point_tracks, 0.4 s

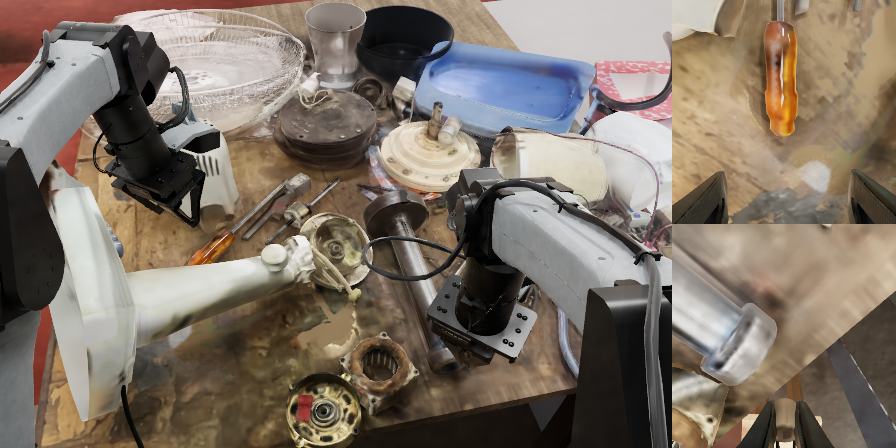R 157 156 666, 2 69 73, 83 39 -39, 11. L -216 -19 759, 16 65 75, 85 30 -44, 60. Camera 681, 0 -67 -74
0: (487.1, 295.2, 0.579)
1: (457.0, 349.6, 0.672)
2: (481.1, 362.3, 0.660)
10: (137.6, 142.8, 0.669)
11: (196.9, 219.0, 0.741)
12: (154.1, 201.8, 0.776)

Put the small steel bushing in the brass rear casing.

0: (438.7, 289.7, 0.546)
1: (420.5, 345.1, 0.641)
2: (437.0, 352.5, 0.634)
10: (137.6, 142.9, 0.669)
11: (197.0, 219.1, 0.741)
12: (154.1, 201.8, 0.776)
